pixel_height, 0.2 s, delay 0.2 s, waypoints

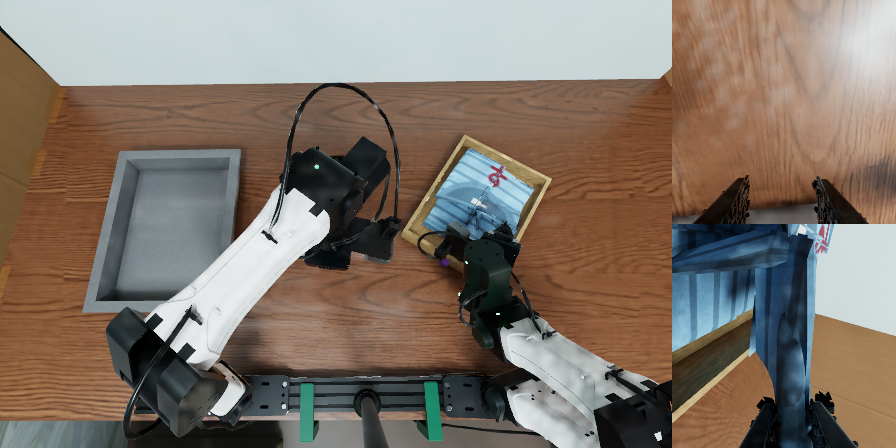R 311 689 236, 51 37 78, 1 -91 42, 12. L -22 606 176, 0 100 -1, -14 -1 -99, 27. Camera 799, -3 94 35, 100 3 0

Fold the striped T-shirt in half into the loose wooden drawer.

R498239096498508512488 L332251194500501500500
